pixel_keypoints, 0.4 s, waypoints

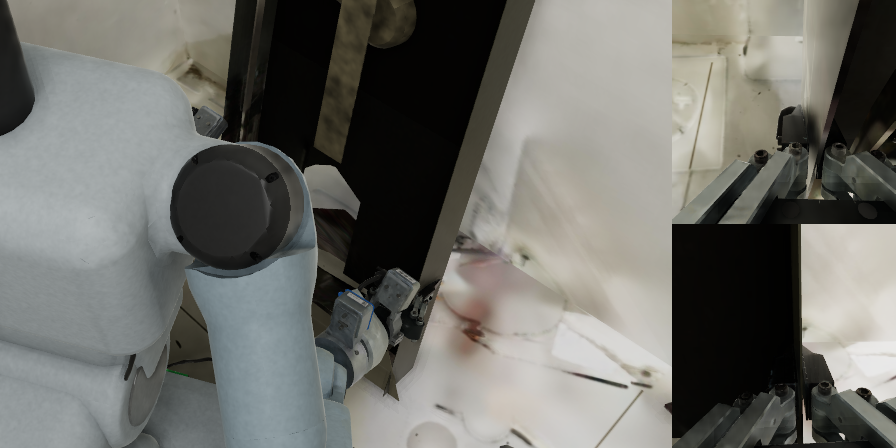R 139 83 1382, 61 -37 70, 77 50 -40, 4. L -155 -96 1525, 47 -2 88, 77 50 -40, 4. Camera 1423, 0 -54 -84

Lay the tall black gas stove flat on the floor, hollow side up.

R563598470610528463622539464 L363383489420384485411377485
